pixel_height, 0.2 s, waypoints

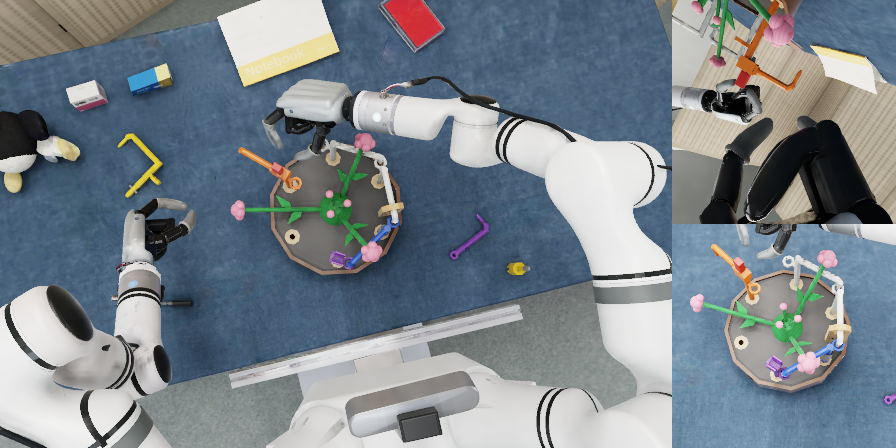R -76 810 204, -46 48 -74, -85 1 53, 26, tips -21 101 116, -37 124 138, -30 83 79, -44 83 63, -60 81 54. L -247 832 107, 66 19 73, -70 51 50, 23, tips 17 98 119, 42 120 139, 32 81 77, 43 81 61, 56 86 48. Camera 1008, 0 99 10, 100 0 0

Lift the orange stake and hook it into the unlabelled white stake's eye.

R305140220501502501507t500500500i500499500 L196208166502492510498t500500500i500500500
